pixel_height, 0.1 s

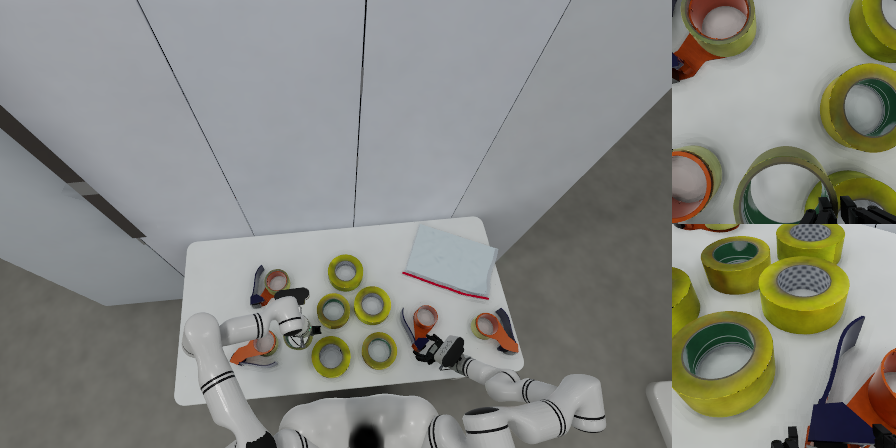R 276 1352 208, -47 78 42, 68 2 73, 61. L -108 1254 232, 6 100 7, 99 -7 12, 7. Camera 1397, -1 90 45, 100 2 0

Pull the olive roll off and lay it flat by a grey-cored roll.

R424345044500500500501 L309334142500500500493
